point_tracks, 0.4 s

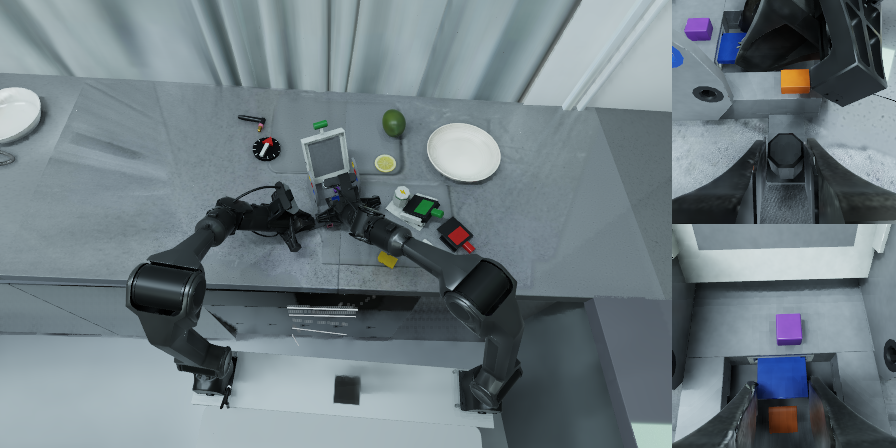R 11 -50 987, -24 -23 94, 94 -31 16, 27. L -68 -6 957, 71 5 70, 37 83 -43, 18. Camera 873, 1 -47 -88
0: (353.8, 213.9, 0.874)
1: (331.6, 206.7, 0.984)
2: (349.0, 201.1, 0.991)
10: (266.9, 218.6, 0.873)
11: (310.5, 228.0, 0.949)
12: (305.3, 215.2, 0.965)

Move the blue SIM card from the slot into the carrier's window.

0: (354.4, 214.7, 0.874)
1: (337.4, 206.0, 0.986)
2: (344.8, 203.6, 0.989)
10: (265.0, 218.3, 0.875)
11: (306.9, 223.3, 0.957)
12: (303.8, 216.8, 0.966)
